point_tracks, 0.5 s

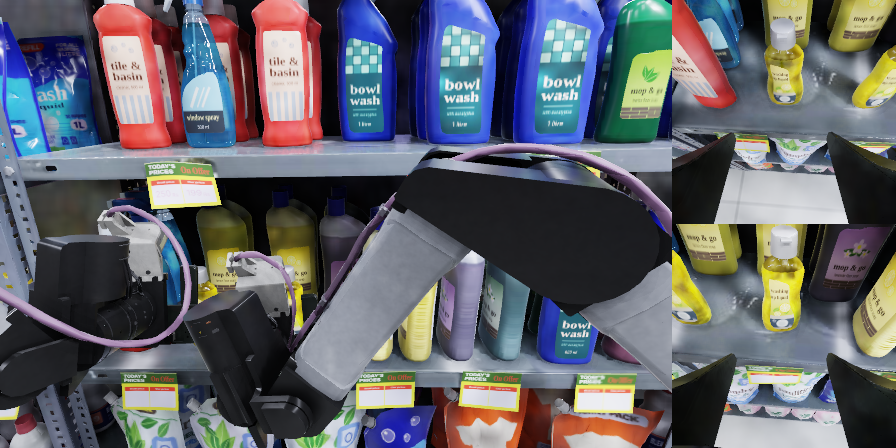R -88 169 541, -2 -20 98, 100 -9 0, 86. L -254 138 532, -3 -6 100, 100 -1 3, 86. Camera 76, -2 -94 -33
0: (263.9, 386.0, 0.424)
1: (243.4, 337.8, 0.541)
2: (312.9, 331.8, 0.541)
10: (120.8, 348.3, 0.413)
11: (202.8, 315.2, 0.534)
12: (131.0, 316.7, 0.531)

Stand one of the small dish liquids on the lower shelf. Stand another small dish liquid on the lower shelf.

0: (260.9, 371.7, 0.411)
1: (240.9, 322.9, 0.528)
2: (312.7, 319.0, 0.528)
10: (121.5, 351.9, 0.411)
11: (203.5, 318.8, 0.533)
12: (131.0, 321.0, 0.529)
